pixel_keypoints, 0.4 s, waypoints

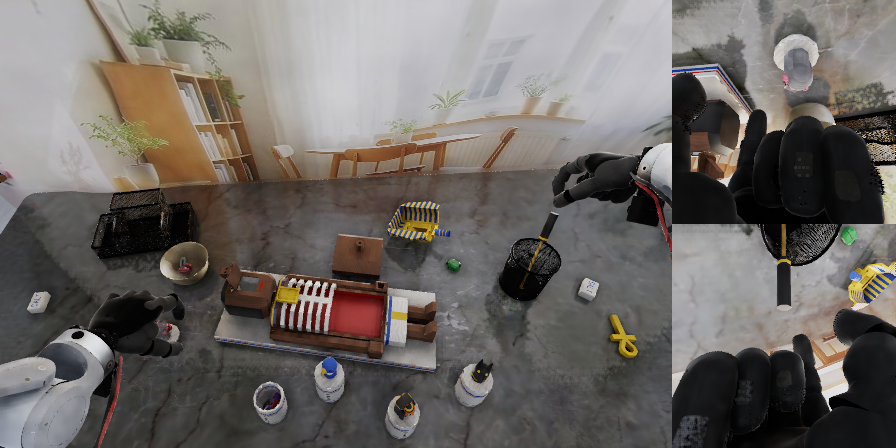R 399 -46 712, -70 41 59, -44 40 -81, 32, tips -17 -130 216, -4 -163 201, -6 -114 116, 1 -118 100, 4 -112 83. L -280 189 683, 53 52 66, -23 -67 71, 46, tips -26 139 199, -16 192 193, -14 134 98, -5 130 90, 3 129 80. Camera 711, -2 -66 -75

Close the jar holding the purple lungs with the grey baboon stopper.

R798412500722454503722471497t501500500i500500500m500500500l500500500 L266610512318623529322673536t500500500i500500500m500500500
